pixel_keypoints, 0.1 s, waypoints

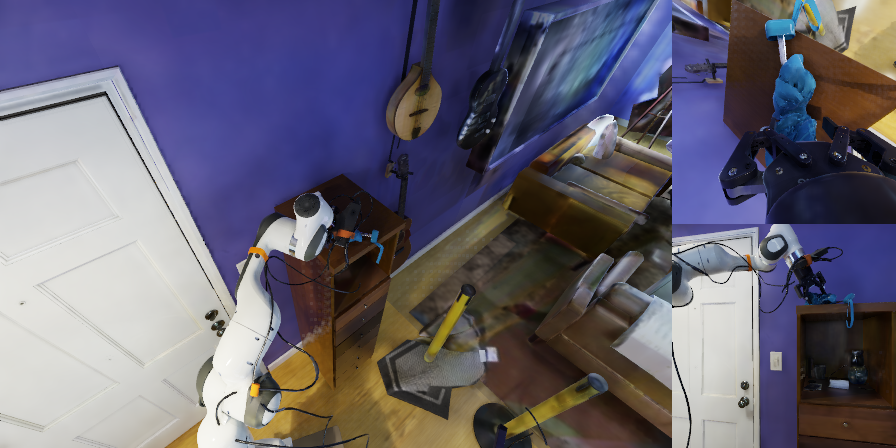R -10 26 1098, 19 21 96, -31 94 -15, 80. Camera 856, 0 -69 -72

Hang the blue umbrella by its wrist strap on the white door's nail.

R493498520505489516496526519
